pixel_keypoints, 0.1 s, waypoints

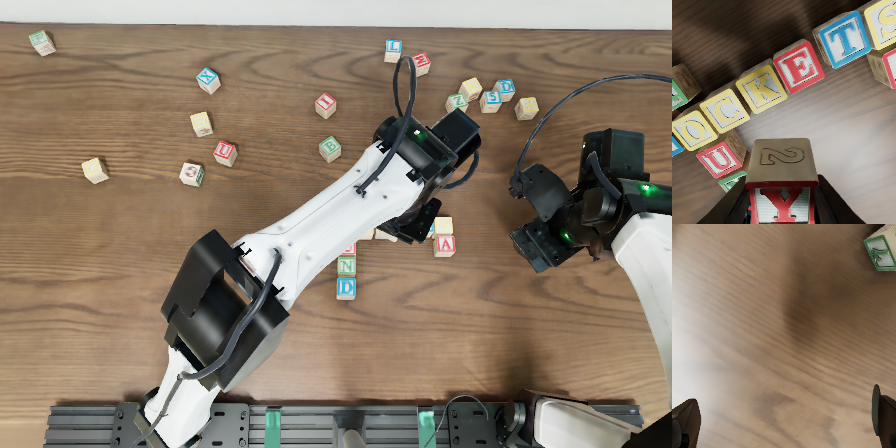R 315 14 714, 2 13 99, 82 -56 6, 80. L 87 1 710, 2 29 96, 89 43 -15, 29. Camera 787, 2 -32 -95

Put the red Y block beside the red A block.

R791506468710527480776489469 L619493486614534490592525486
